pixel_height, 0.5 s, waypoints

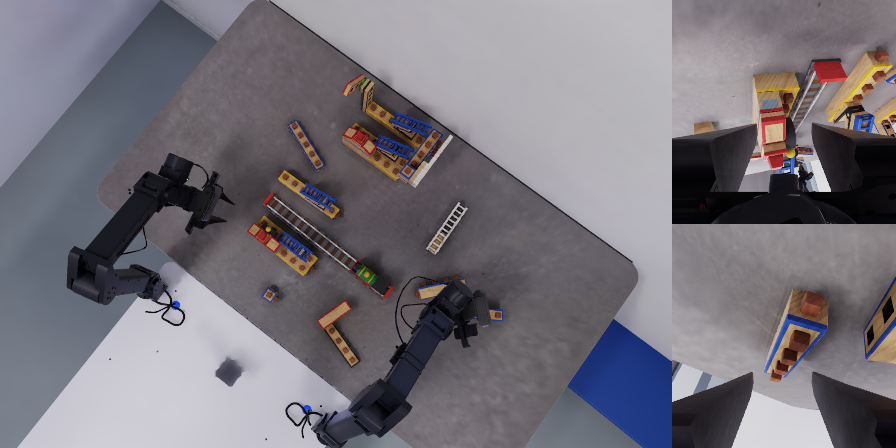R 349 1459 -49, 64 76 -4, -15 18 97, 48. L -298 1407 220, 67 72 -18, 47 -22 86, 45. Camera 1526, -1 99 13, 100 1 0

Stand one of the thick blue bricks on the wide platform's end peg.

R477314091471462501499 L244222081463522487501
